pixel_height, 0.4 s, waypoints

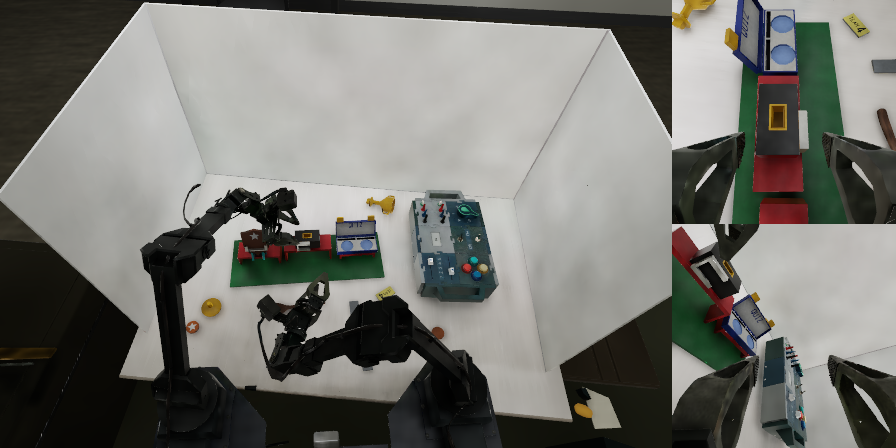R -37 864 424, 33 7 94, 35 -94 -5, 64. L -114 923 614, 63 78 2, 5 -1 -100, 65. Camera 1059, 0 82 57, 100 -1 0

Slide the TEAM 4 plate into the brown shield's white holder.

R346277165489538542501 L266231204480459519499
